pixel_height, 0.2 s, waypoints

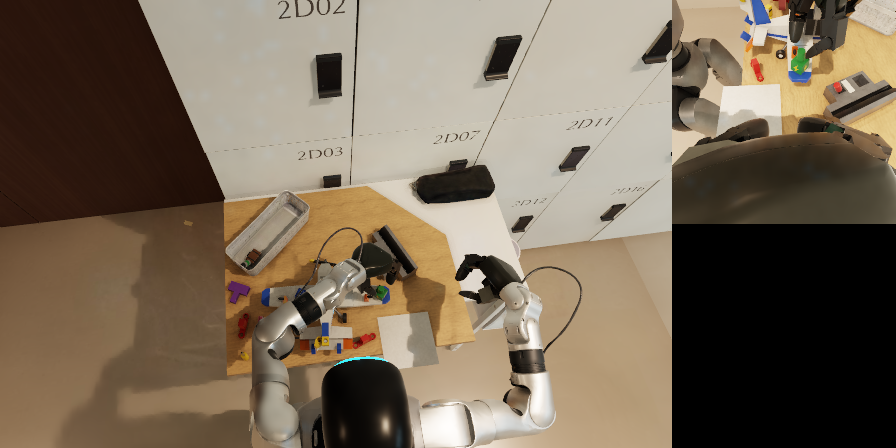R 272 920 335, -76 65 -6, -7 0 100, 24, tips -29 68 130, -28 98 125, -56 43 54. L 103 980 355, 21 94 -26, 79 -1 61, 34, tips 8 63 131, 4 103 133, 43 42 58. Camera 1115, 0 88 47, 100 0 0

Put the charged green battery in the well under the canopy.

R461285194500500500506t500501500i500499500 L381289124499500500506t500501500i500499500
